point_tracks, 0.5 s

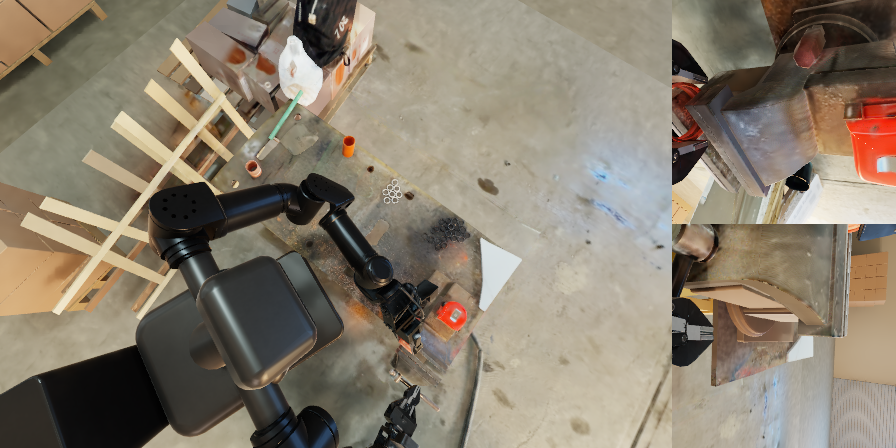R 255 537 863, 61 -63 48, 76 63 -16, 0. L 214 354 793, 26 77 58, 59 35 -73, 47. Camera 1034, 0 -22 -98
0: (395.9, 427.0, 0.806)
1: (412.3, 388.0, 0.864)
2: (417.3, 392.5, 0.861)
10: (403.3, 320.3, 0.724)
11: (417.2, 351.0, 0.768)
12: (399.4, 335.7, 0.818)

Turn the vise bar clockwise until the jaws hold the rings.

0: (379.4, 405.2, 0.877)
1: (395.3, 370.6, 0.938)
2: (399.8, 374.6, 0.936)
10: (402.8, 321.0, 0.723)
11: (410.7, 346.7, 0.783)
12: (404.2, 341.1, 0.801)
